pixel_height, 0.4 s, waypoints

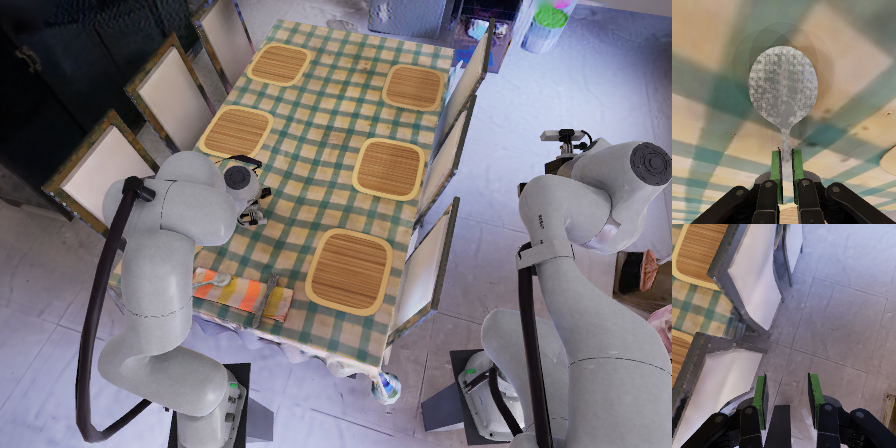R 455 745 530, -2 88 48, 100 0 5, 39. L -299 1110 772, -9 90 42, -98 0 -20, 11. Camera 1134, -1 86 51, 100 1 0

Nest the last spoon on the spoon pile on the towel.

R532193389500500500501 L236211085498445500489
